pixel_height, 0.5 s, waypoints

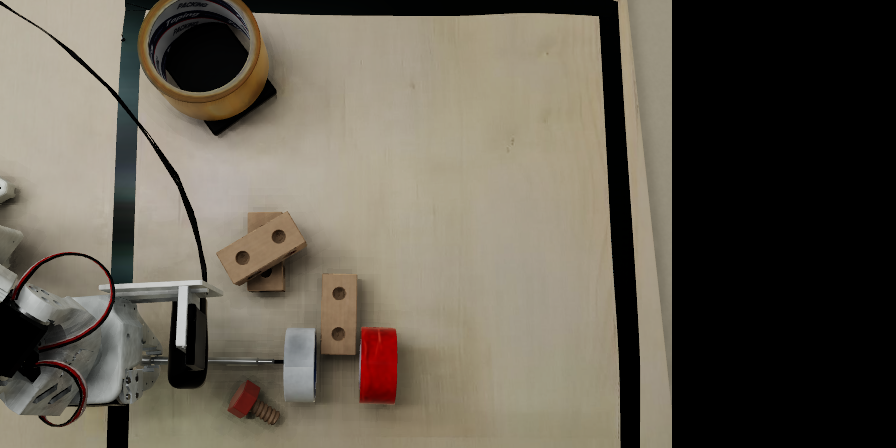R -137 510 -36, 20 97 -14, -1 15 99, 7. Camera 549, -1 99 14, 100 1 0

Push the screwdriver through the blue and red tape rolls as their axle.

R219376040496499499493
